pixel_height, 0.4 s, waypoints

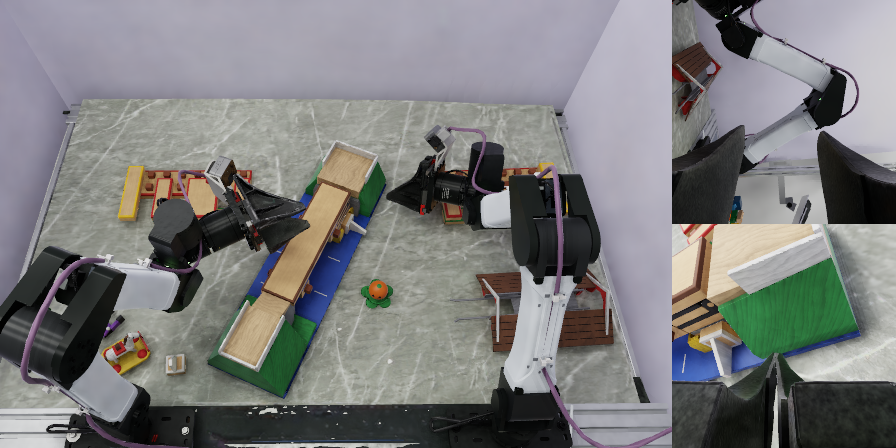R 141 916 637, -89 23 38, 45 47 76, 0. L -37 745 476, 88 -9 46, -9 -100 -3, 53. Camera 974, 3 85 52, 100 -3 0

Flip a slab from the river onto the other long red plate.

R385195058503494503500 L299214229500499500501
